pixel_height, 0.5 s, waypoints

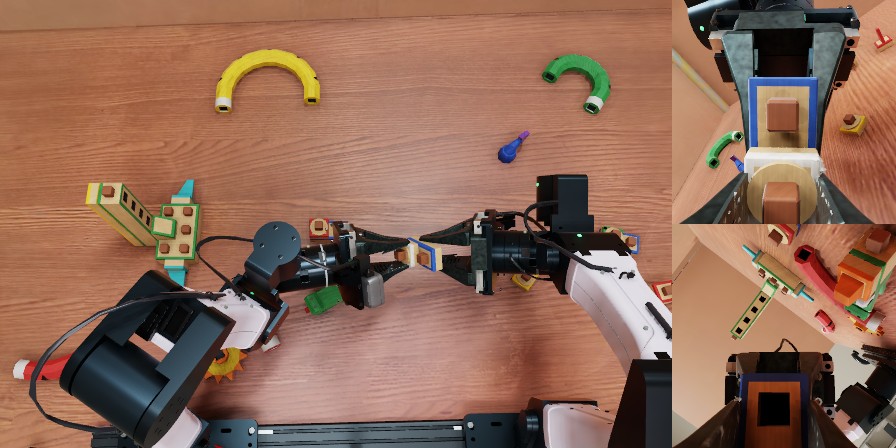R 118 754 233, -94 33 13, 9 58 -81, 30. L 80 751 227, 98 9 17, 9 60 -79, 30. Camera 908, -1 94 34, 100 1 0

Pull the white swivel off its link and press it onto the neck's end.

R441245133499504490470 L397254172505505494470
